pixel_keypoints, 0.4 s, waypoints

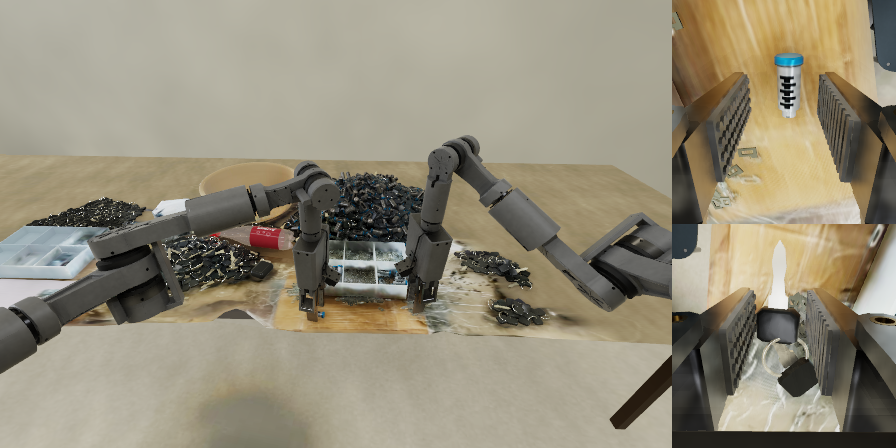R 173 167 696, 0 83 56, -20 -55 81, 25. L -45 188 714, 1 83 55, -27 53 -80, 36. Base. Camera 574, 0 -83 -55

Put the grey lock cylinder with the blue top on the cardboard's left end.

R587551500581619515577609486 L478567503479631523482622483 B500500500
